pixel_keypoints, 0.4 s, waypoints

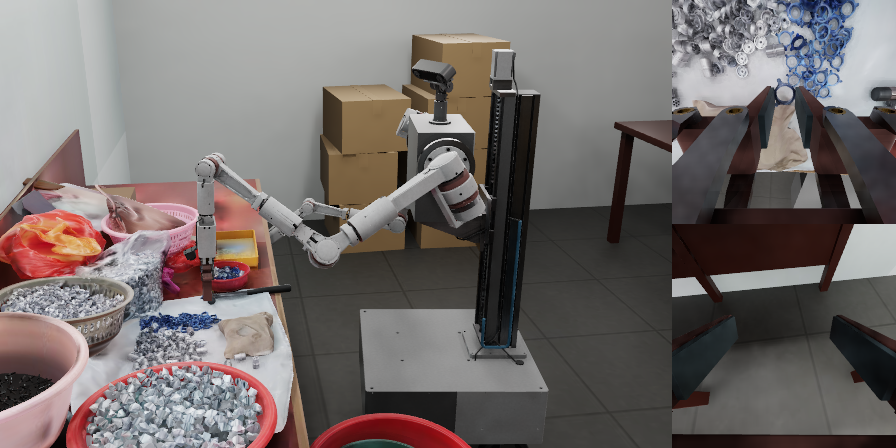R -353 130 2772, -77 60 21, -1 -34 94, 77. L -321 172 1790, -4 95 31, -22 -31 92, 19. Base. Head 32 38. Camera 880, 0 -94 -34

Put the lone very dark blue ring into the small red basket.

R433523501408557501411543501 L388502621385558619381562627 B500500497 E499500
